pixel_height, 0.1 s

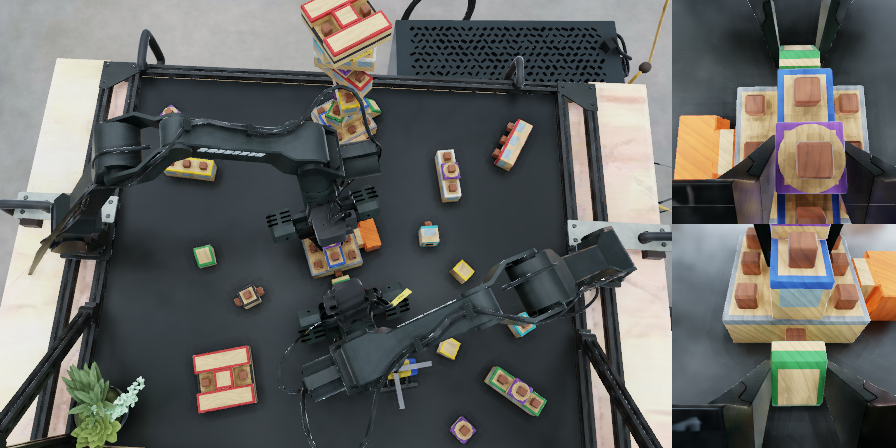R 10 940 155, -22 64 73, 96 0 29, 31. L -13 909 233, 14 87 -48, -96 0 -28, 31. Camera 959, 0 96 28, 100 0 0

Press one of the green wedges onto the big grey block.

R343286019500500500469 L330242050500500500469
